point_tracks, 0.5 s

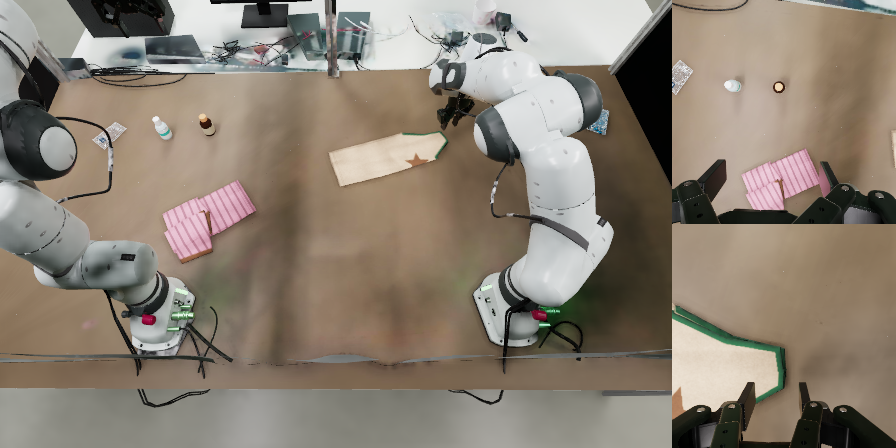R 418 -367 1298, 1 44 90, 92 -35 16, 44. L -491 -493 910, 5 37 93, 99 -14 0, 88. Camera 1099, -2 -43 -90
0: (459.3, 99.7, 1.191)
1: (441.8, 127.0, 1.293)
2: (456.8, 121.9, 1.303)
10: (116.8, -13.3, 0.798)
11: (166.7, 30.2, 0.910)
12: (125.1, 35.9, 0.909)

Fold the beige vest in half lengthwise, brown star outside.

0: (460.3, 101.7, 1.192)
1: (442.7, 128.3, 1.296)
2: (458.0, 123.6, 1.305)
